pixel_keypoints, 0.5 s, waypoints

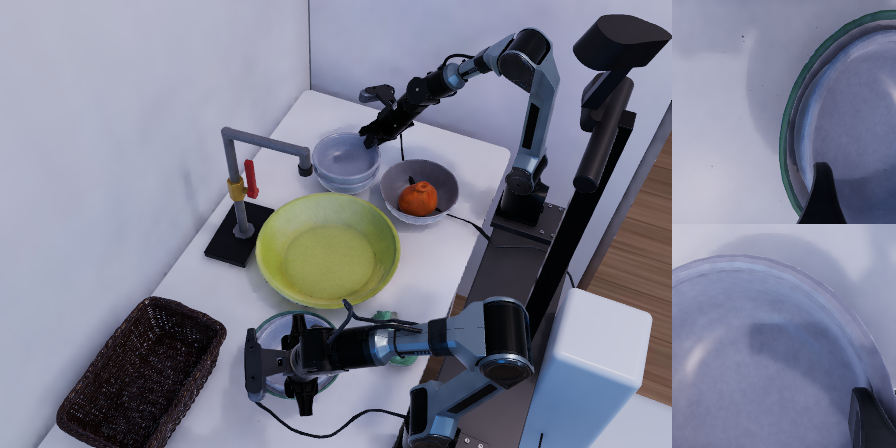R 83 -196 1580, -50 42 76, 76 -22 61, 7. L -74 251 1128, -23 32 92, -10 -95 30, 50. Camera 1186, 0 -63 -78

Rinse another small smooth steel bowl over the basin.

R565321480533366482539364479 L472694486458676489461742486
